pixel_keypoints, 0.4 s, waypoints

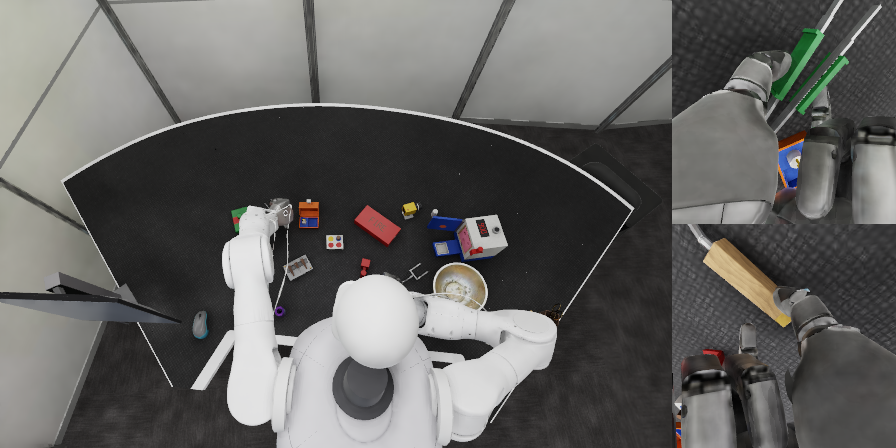R 187 239 1254, 36 12 92, 56 76 -32, 32, tips -53 -76 197, -50 -116 196, -28 -79 95, -8 -80 88, 11 -86 81. L -229 -36 1379, -37 -13 92, 79 -56 24, 28, tips -49 81 190, -49 120 192, -26 85 90, -5 87 85, 13 92 75. Camera 1293, 0 -40 -92

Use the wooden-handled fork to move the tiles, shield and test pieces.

R547602527550589526560610523i500500500m500500500 L449491500446482499438490501i500500500
